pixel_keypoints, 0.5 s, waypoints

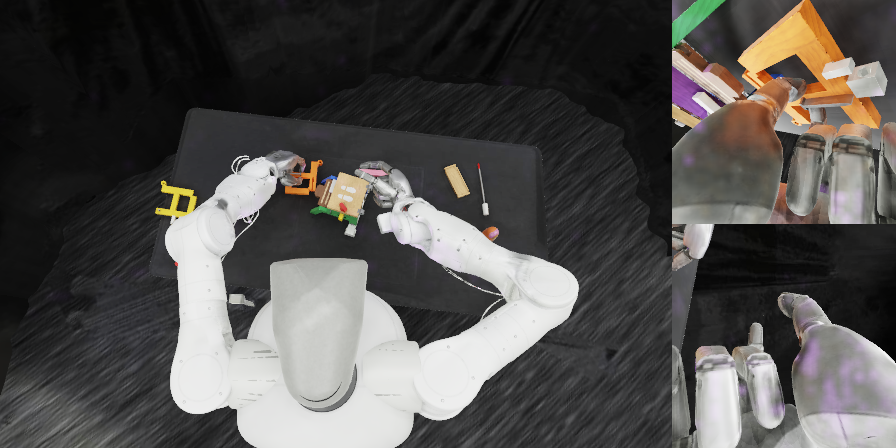R 66 -142 1112, -92 -35 17, -31 42 -85, 32, tips -46 -75 199, -44 -115 199, -24 -78 98, -3 -82 92, 18 -87 80. L -112 -157 1351, 35 28 89, 2 -96 29, 14, tips -41 82 193, -42 103 194, -25 75 101, -5 78 96, 15 80 86. Camera 1288, -1 -30 -96

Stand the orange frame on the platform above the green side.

R565436466523409468516435482t500499500i500500500r500500500 L449405500466424499465432501t500500500l500500500
